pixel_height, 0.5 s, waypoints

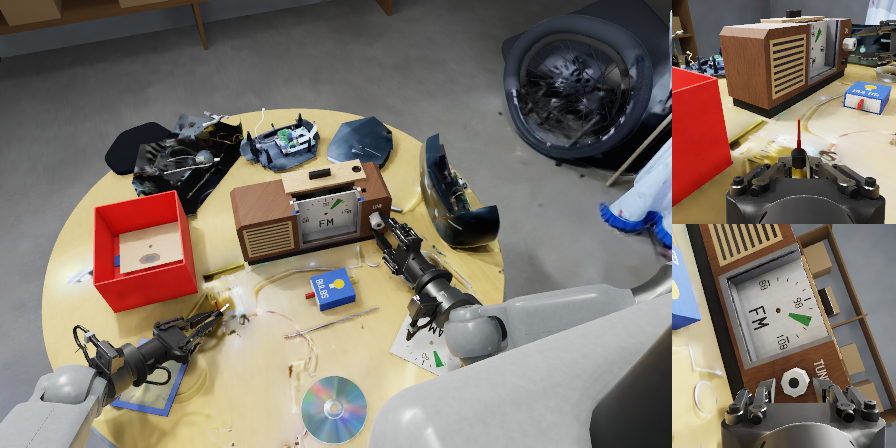R 91 801 625, -47 12 87, 23 -94 26, 45. L -240 867 446, 59 38 71, 77 -1 -63, 17. Camera 891, 0 79 62, 100 0 0

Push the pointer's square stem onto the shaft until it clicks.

R379225090500499500501 L215315027501500500483
